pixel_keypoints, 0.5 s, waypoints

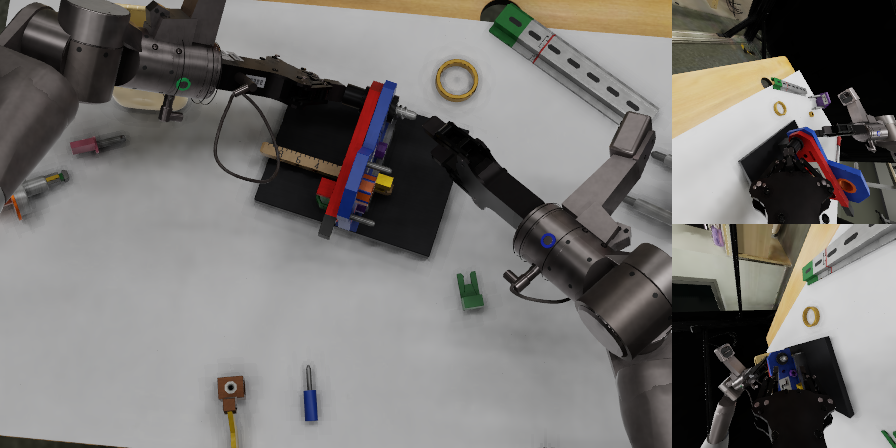R 104 -80 1031, -59 -58 57, 27 52 81, 37. L 0 -135 1058, 87 9 49, 42 42 -81, 0. Camera 1087, 0 -20 -98

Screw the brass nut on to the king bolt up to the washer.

R710514492610401497647415496 L393274500504307500496298500
